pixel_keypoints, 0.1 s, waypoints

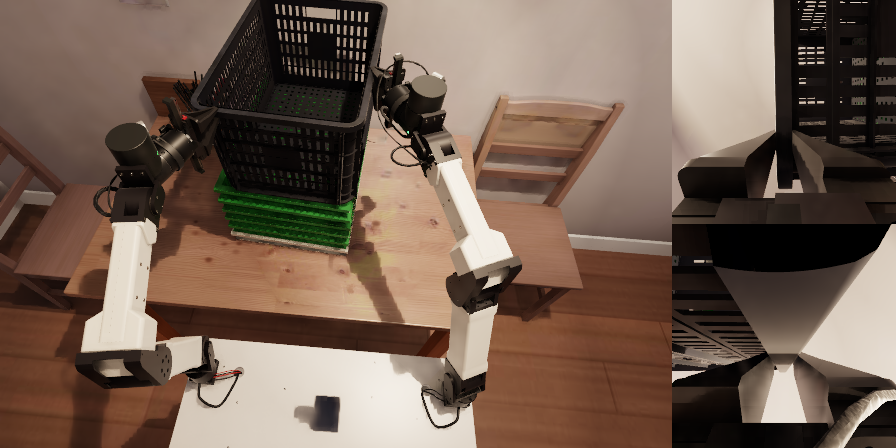R 80 -318 808, -43 -75 49, 2 -56 -83, 14. L -234 -211 735, 49 -72 49, -1 56 83, 14. Camera 1004, 2 -54 -84

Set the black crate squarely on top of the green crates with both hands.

R564325500534276487536264501 L333394492376338480374325496
